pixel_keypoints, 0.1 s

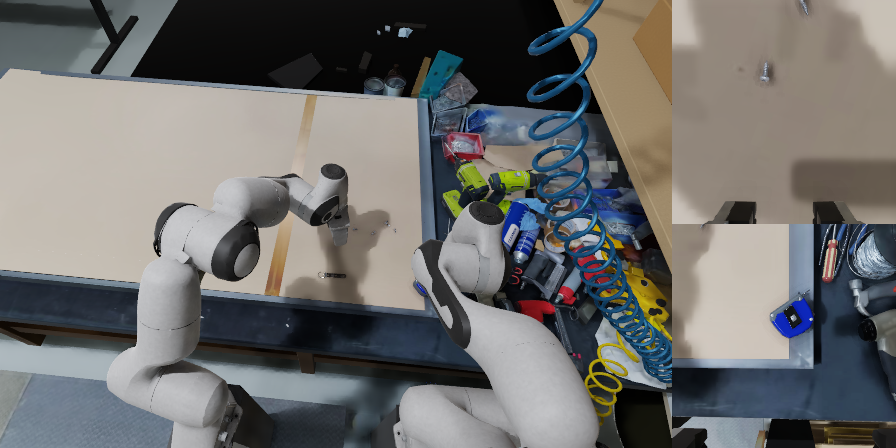R 285 133 985, -4 55 83, 100 9 -2, 78. L -9 11 1290, 0 56 83, 25 81 -54, 28. Camera 1154, 2 -55 -83

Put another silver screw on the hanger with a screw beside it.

L518465527517508523516486527
